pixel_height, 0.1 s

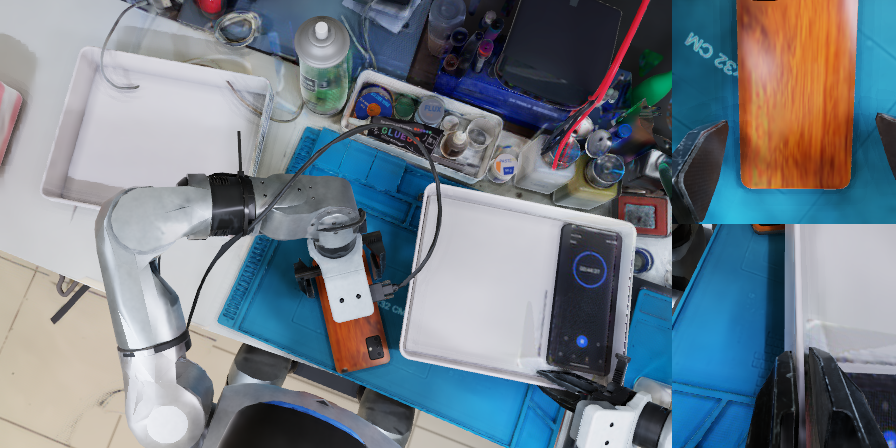R 251 673 -80, -70 63 33, 19 -29 94, 7. L 11 728 40, 10 90 -42, -97 0 -23, 81. Camera 765, 0 99 16, 100 0 0

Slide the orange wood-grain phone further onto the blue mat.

R545380092500500500493 L348291034500501500501
